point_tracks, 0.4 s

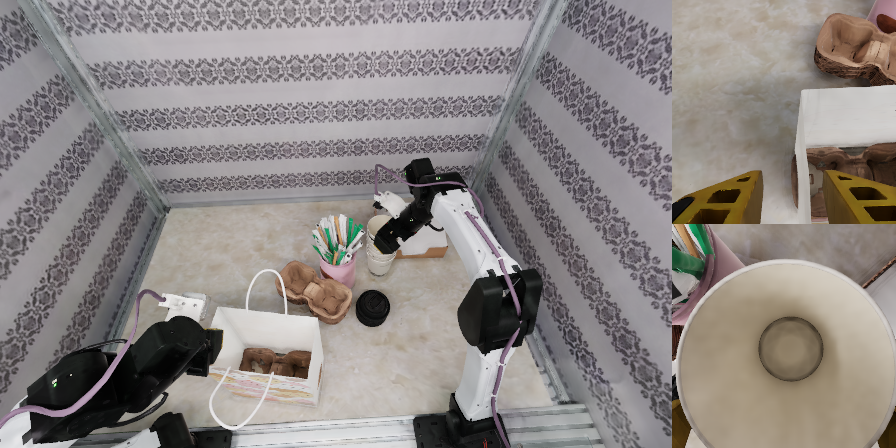R 146 30 814, -32 42 85, 66 -54 51, 89. L -248 207 592, 9 -6 99, 99 11 -8, 31. Camera 849, -2 -63 -77
0: (416.7, 215.3, 0.712)
1: (379.6, 247.7, 0.786)
2: (403.4, 224.2, 0.842)
10: (165.3, 365.2, 0.472)
11: (218.0, 335.0, 0.590)
12: (192.5, 331.4, 0.594)

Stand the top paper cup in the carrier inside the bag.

0: (414.1, 212.7, 0.708)
1: (376.0, 242.3, 0.788)
2: (400.4, 217.6, 0.840)
10: (168.5, 366.4, 0.478)
11: (220.5, 334.4, 0.595)
12: (195.4, 331.3, 0.599)
